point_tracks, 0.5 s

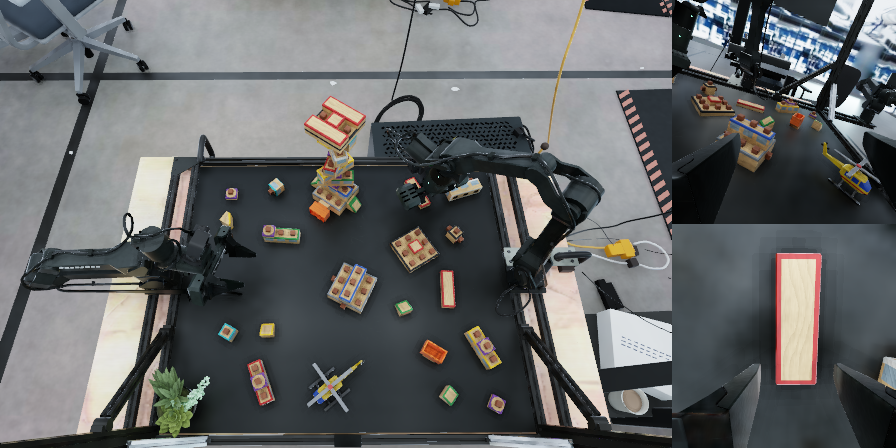R 246 -78 1094, -6 27 96, 90 -40 17, 47. L -199 99 866, 99 15 -8, -16 69 -70, 80. Camera 1010, 0 -41 -91
0: (438.7, 179.1, 0.978)
1: (414.7, 200.4, 1.088)
2: (435.5, 191.0, 1.099)
10: (192.6, 260.7, 0.876)
11: (237.5, 287.5, 0.831)
12: (252.2, 252.2, 0.902)

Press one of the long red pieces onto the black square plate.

0: (435.3, 184.5, 1.009)
1: (412.4, 204.6, 1.118)
2: (432.4, 195.6, 1.130)
10: (192.8, 260.7, 0.876)
11: (237.6, 287.5, 0.831)
12: (252.3, 252.2, 0.902)
